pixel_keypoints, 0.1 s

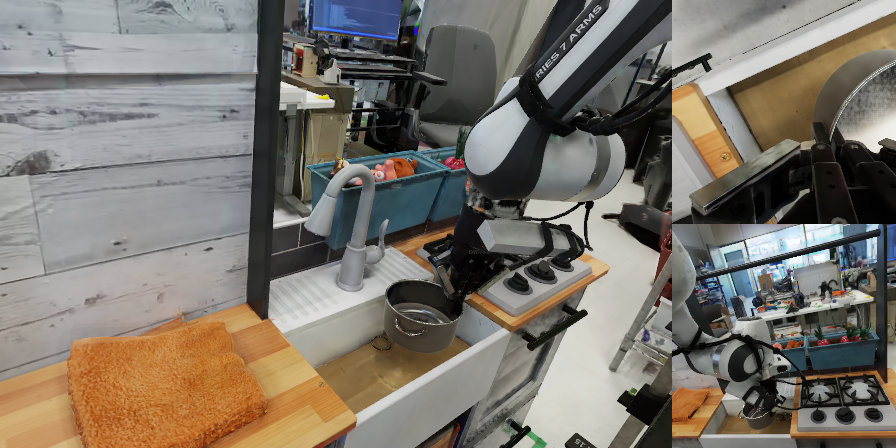R 185 127 681, -20 89 40, -94 -7 -32, 6. Camera 519, 13 -89 -44

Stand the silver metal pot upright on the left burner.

R656481456631588459620586460
